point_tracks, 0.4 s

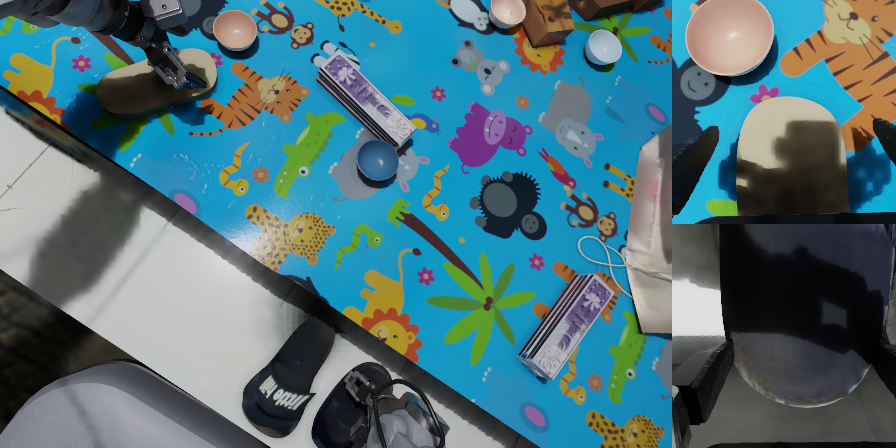R 72 323 815, -7 6 100, -82 -56 -3, 89. L -241 -281 692, 32 -1 95, 39 91 -12, 100. Camera 931, 16 -19 -97
0: (382.6, 406.8, 0.696)
1: (393.7, 398.3, 0.817)
2: (349.4, 368.5, 0.814)
10: (141.7, 29.2, 0.578)
11: (207.9, 91.1, 0.685)
12: (183.7, 30.4, 0.699)

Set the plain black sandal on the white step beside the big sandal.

0: (380.3, 394.7, 0.743)
1: (383.5, 383.1, 0.863)
2: (357.6, 365.2, 0.862)
10: (141.4, 29.2, 0.578)
11: (207.8, 91.0, 0.685)
12: (183.6, 30.3, 0.699)
